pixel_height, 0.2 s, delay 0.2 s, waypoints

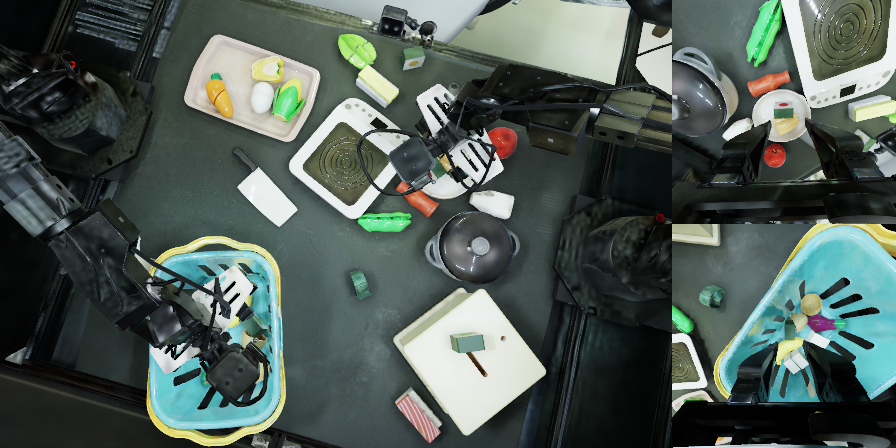R -152 648 -57, 25 95 -20, -71 4 -71, 36. L 162 673 205, -10 99 -4, -56 -2 83, 51. Camera 750, -1 99 14, 100 1 0

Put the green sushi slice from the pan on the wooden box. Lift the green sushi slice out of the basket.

R242321060503501501499 L437166050499501498499
